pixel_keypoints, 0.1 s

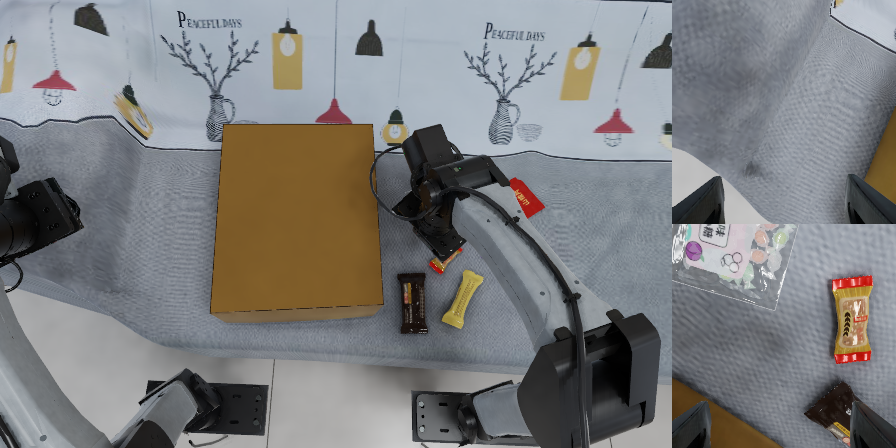R 155 11 748, 5 23 97, 65 73 -20, 70. L -368 -8 555, -19 -13 97, 89 -44 11, 60. Camera 806, 0 -34 -94

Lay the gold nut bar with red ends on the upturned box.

R600522495582505496620552494 L153508494235469497169512489
